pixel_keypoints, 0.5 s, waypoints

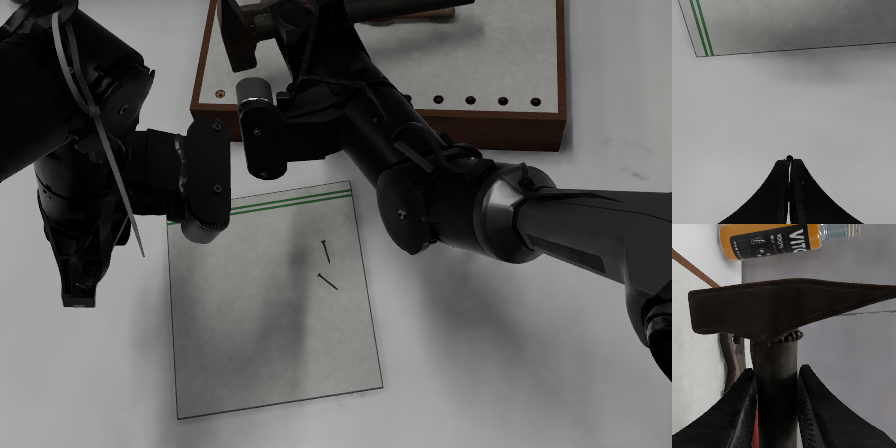R -37 -157 739, -48 -64 60, -4 -67 -75, 21. L -177 13 669, -19 42 89, 4 91 -42, 0. Camera 707, -9 -45 -89

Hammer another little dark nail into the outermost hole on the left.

R527335500455224490453193510 L153275517237421517235395515
